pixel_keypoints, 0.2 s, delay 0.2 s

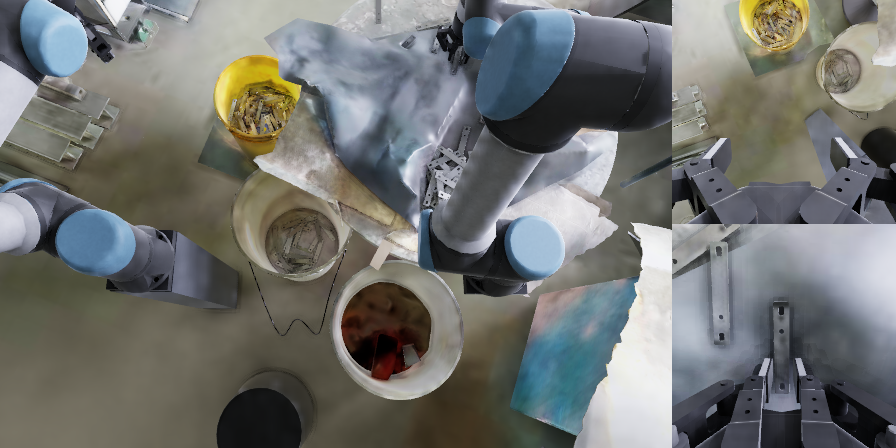R 298 -407 1101, 5 25 97, 96 24 -11, 19. L -433 -321 796, -1 19 98, 75 66 -12, 85. Camera 1033, 1 -23 -97

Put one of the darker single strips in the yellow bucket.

R632204504613251503629254503 L214159500
